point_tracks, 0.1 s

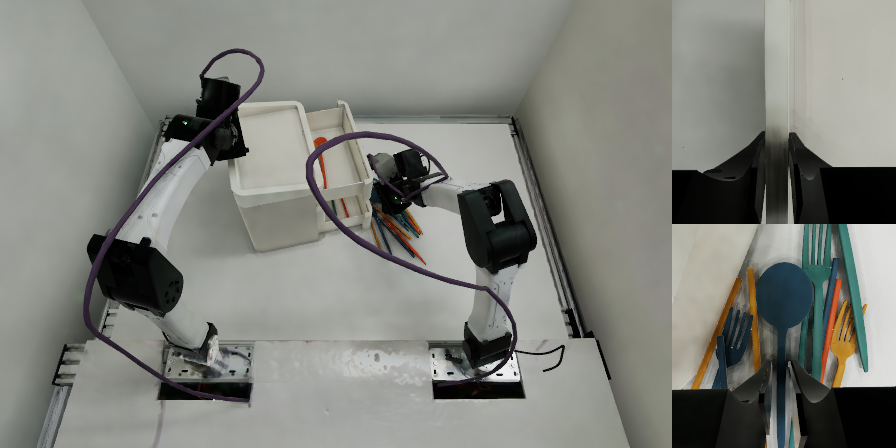R 145 -49 1103, -36 3 93, 77 -56 31, 12. L -240 -170 890, -18 -25 95, 97 -21 13, 15. Camera 950, 0 -50 -87
0: (410.0, 203.6, 0.991)
1: (383.2, 209.9, 1.099)
2: (391.3, 203.7, 1.108)
10: (225.6, 153.5, 0.776)
11: (238.2, 148.1, 0.892)
12: (222.6, 150.9, 0.888)

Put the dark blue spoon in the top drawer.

0: (410.0, 203.6, 0.991)
1: (383.2, 209.8, 1.099)
2: (391.3, 203.8, 1.108)
10: (226.4, 153.9, 0.782)
11: (235.4, 150.2, 0.898)
12: (226.7, 151.9, 0.895)
